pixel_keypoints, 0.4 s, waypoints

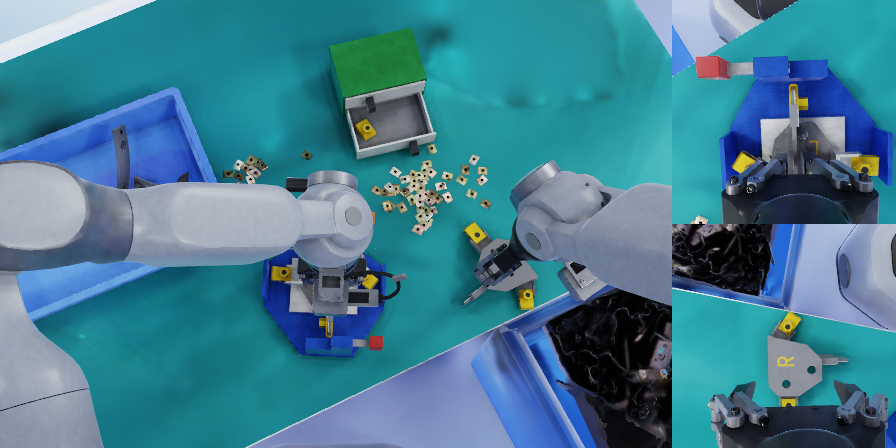R 243 49 1205, -2 21 98, -80 59 -14, 88. L -6 89 1244, -1 30 95, -100 -5 1, 15. Camera 1254, 0 -29 -96

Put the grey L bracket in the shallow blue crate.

R691528500700517500640586500 L496559500489590500503591500
